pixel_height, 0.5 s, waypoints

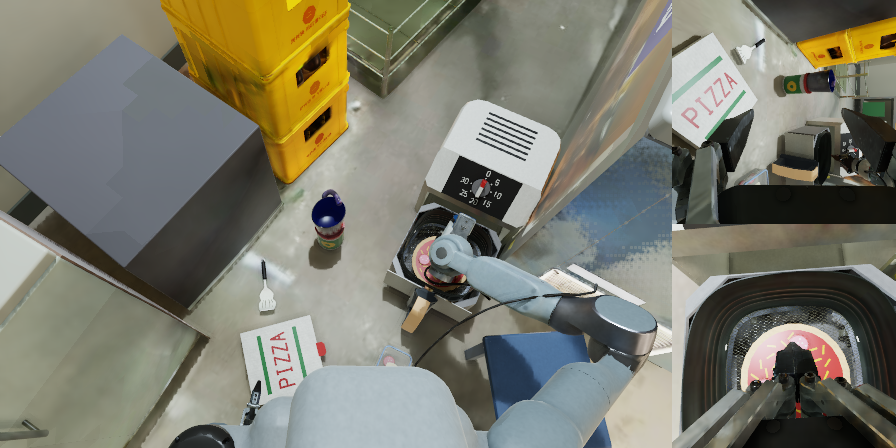R 326 1253 452, 25 87 43, 87 -1 -49, 0. L -193 1138 37, 8 47 88, 24 -86 44, 79. Camera 1449, -1 93 37, 100 1 0

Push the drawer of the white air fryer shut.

R445256218501499501576 L257392311500500500501
